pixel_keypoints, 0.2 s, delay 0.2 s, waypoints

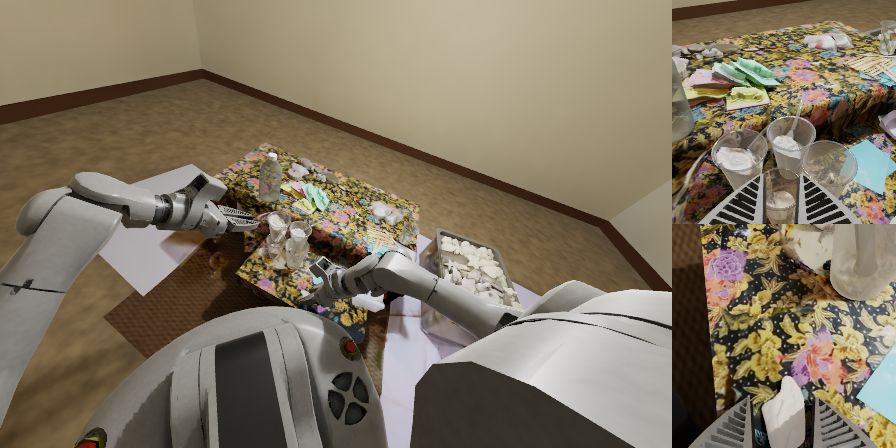R -99 251 804, -56 38 73, 56 -48 68, 44. L -247 -8 673, 41 8 91, 69 61 -37, 22. Base. Head -26 48. Camera 767, 24 -69 -68

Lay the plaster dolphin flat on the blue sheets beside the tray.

R490598499468613508475602488 L380489500421504498411488502 B500500499
